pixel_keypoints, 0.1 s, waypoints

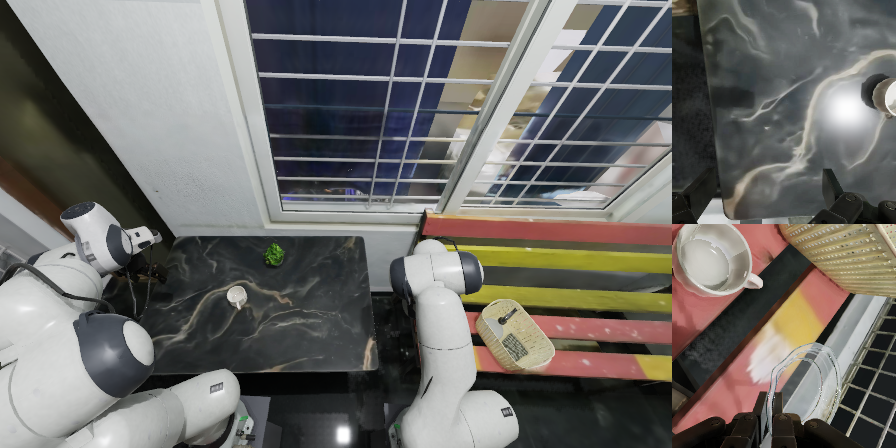R 484 481 1192, 39 86 34, 57 6 -82, 9. L -614 191 903, -2 64 77, 100 4 0, 87. Camera 1081, 3 -64 -77

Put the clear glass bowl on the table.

R590632445599659449602660459 L297557500334586500299584500
